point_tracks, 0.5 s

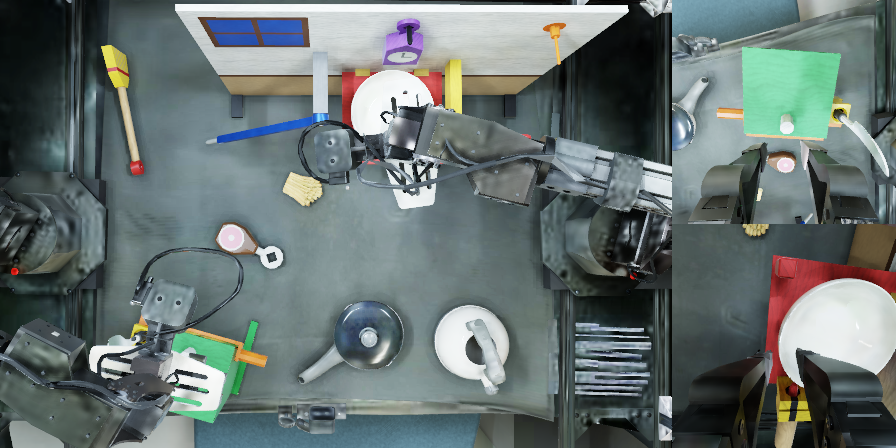R 91 -105 682, -3 -10 99, -12 -99 -10, 19. L -206 181 649, -2 1 100, -98 -21 -2, 33. Camera 868, 2 -2 -100
0: (418.5, 143.0, 0.562)
1: (403.2, 162.7, 0.684)
2: (400.2, 134.7, 0.680)
10: (147.3, 390.3, 0.529)
11: (160.7, 356.7, 0.648)
12: (200.0, 365.0, 0.649)

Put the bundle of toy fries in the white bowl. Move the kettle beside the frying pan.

0: (442.1, 183.6, 0.527)
1: (423.0, 196.9, 0.649)
2: (413.1, 169.4, 0.645)
10: (177.2, 362.5, 0.553)
11: (180.1, 335.9, 0.671)
12: (219.8, 334.7, 0.675)
